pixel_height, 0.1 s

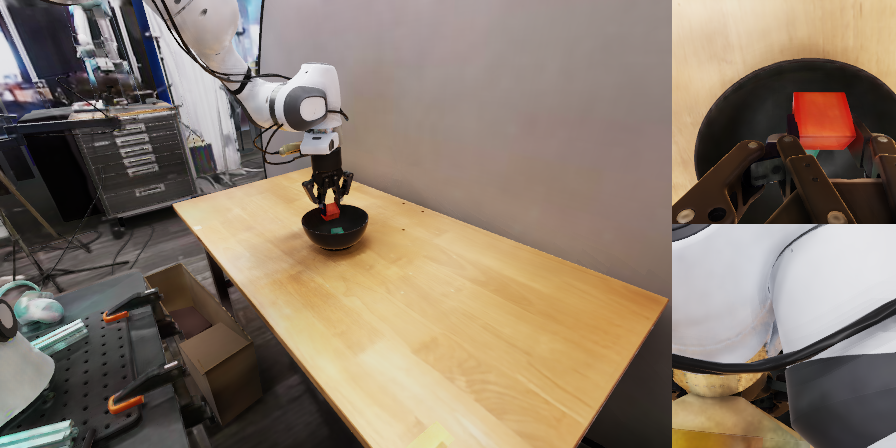R -35 364 791, 1 100 0, 87 -1 50, 39. Camera 440, -3 46 89, 100 6 0

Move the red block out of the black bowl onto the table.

R326198109499500501462
